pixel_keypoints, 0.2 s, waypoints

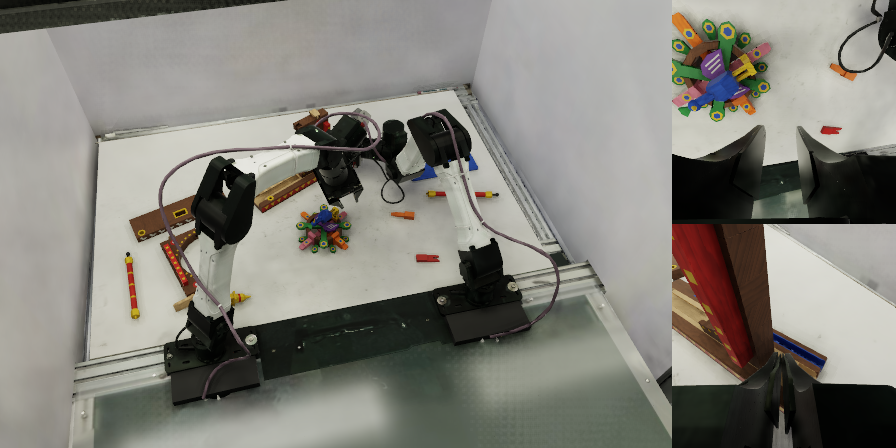R -11 -201 1565, -96 -20 21, 28 -75 59, 0. L 27 -60 1334, 15 24 96, 91 -42 -3, 31. Camera 1148, 0 -62 -78

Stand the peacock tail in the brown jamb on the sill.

L517476527515504525503518512
